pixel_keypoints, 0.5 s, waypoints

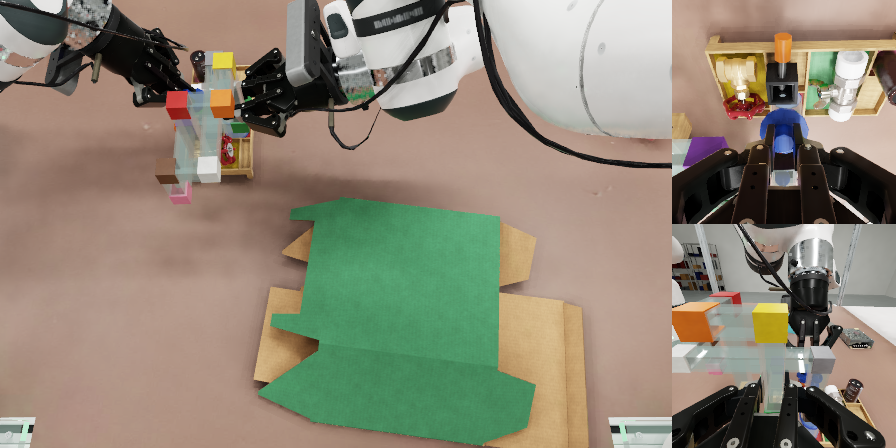R -153 -170 778, -93 16 33, -2 -92 39, 24. L -234 -201 848, 49 34 81, -1 -92 39, 17. Camera 834, 1 -40 -92

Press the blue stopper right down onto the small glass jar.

R468291501393330506394312494 L301238502360298499359315507
